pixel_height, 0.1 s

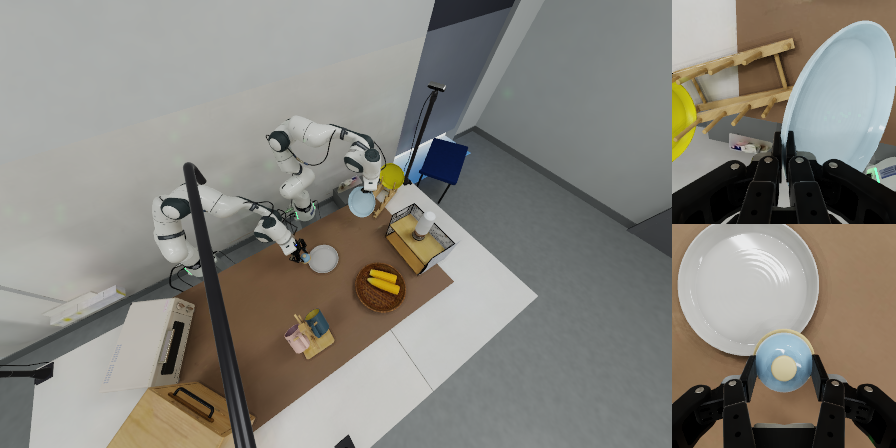R -209 1205 549, 37 92 -10, -33 3 -94, 55. L 183 1003 874, 10 97 23, -78 22 -58, 6. Camera 1283, -2 84 54, 100 2 0

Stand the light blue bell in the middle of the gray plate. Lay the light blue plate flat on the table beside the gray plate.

R313256059500500504461 L365196266498505505494
